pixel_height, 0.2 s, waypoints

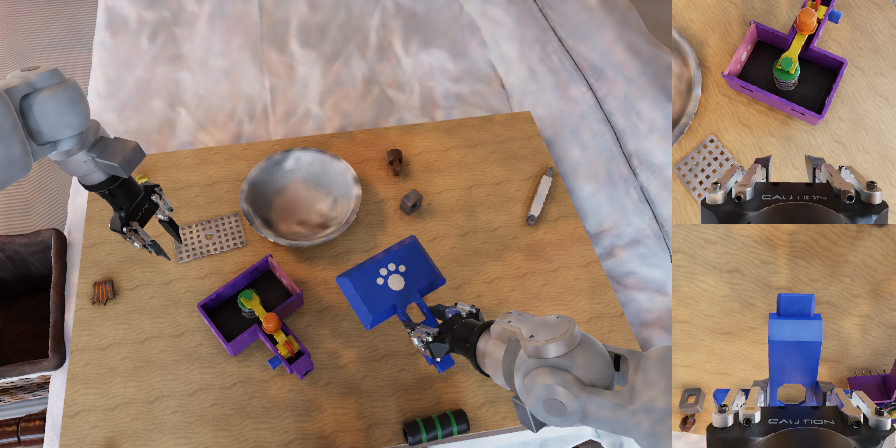R 124 772 314, -37 76 53, -84 -4 -54, 42. L -265 753 424, 29 95 -13, -42 1 -91, 33. Camera 977, 0 85 53, 100 0 0

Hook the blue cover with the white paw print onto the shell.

R397316209496499499486 L172248224500500500501
